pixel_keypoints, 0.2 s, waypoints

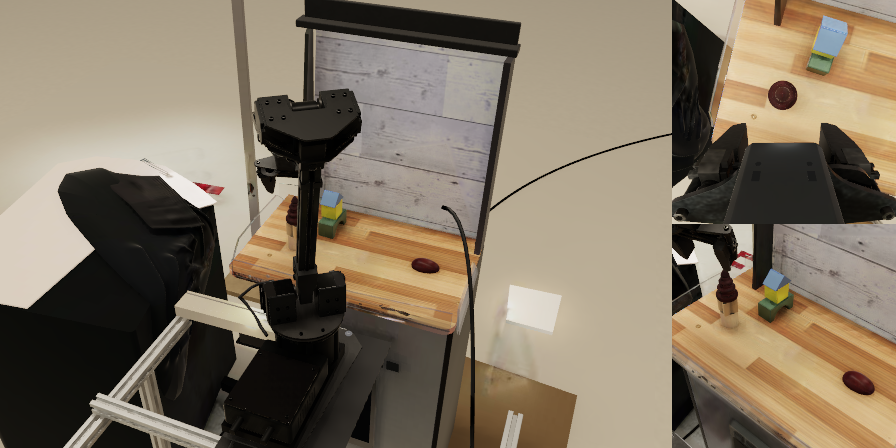R -73 -62 1070, 5 54 84, 99 7 -10, 55. Camera 723, 0 -81 -58

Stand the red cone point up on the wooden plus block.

R442373475426444478476449477
